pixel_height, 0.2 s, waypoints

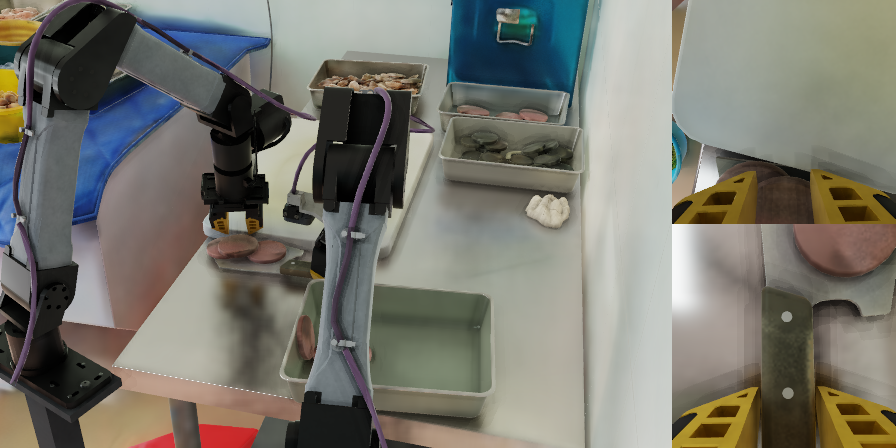R -19 664 974, -47 88 10, 28 3 96, 28. L -156 652 1077, -3 97 25, 100 1 6, 26. Camera 687, 0 52 86, 100 0 0

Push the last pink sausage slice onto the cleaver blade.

R323269023500500500472 L237211058501502500498
